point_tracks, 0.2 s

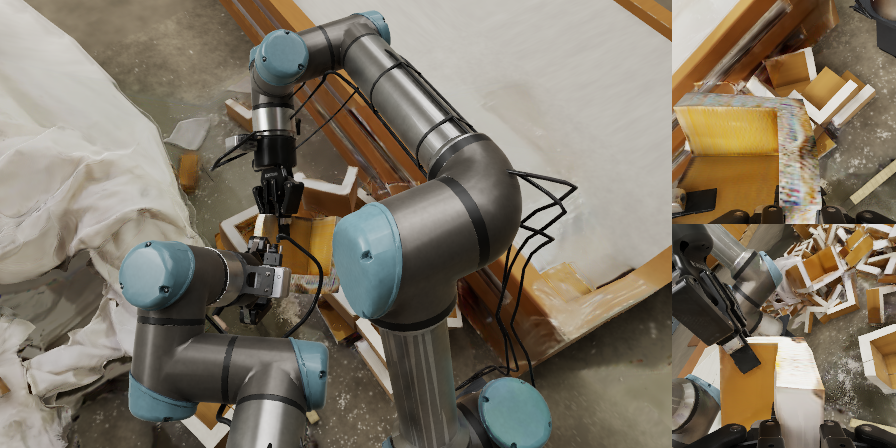R -100 16 891, 5 100 2, -62 2 79, 21. L -99 95 830, 32 14 94, -10 99 -11, 21. Camera 1257, 0 -51 -86
0: (276.1, 165.0, 0.889)
1: (285.8, 232.7, 0.874)
2: (273.4, 232.8, 0.907)
10: (240.1, 279.0, 0.718)
11: (274.8, 294.0, 0.828)
12: (277.7, 269.1, 0.833)

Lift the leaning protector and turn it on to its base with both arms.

0: (270.3, 171.2, 0.898)
1: (281.8, 237.2, 0.884)
2: (276.2, 238.3, 0.900)
10: (238.1, 279.2, 0.716)
11: (277.4, 289.8, 0.825)
12: (277.9, 277.5, 0.828)
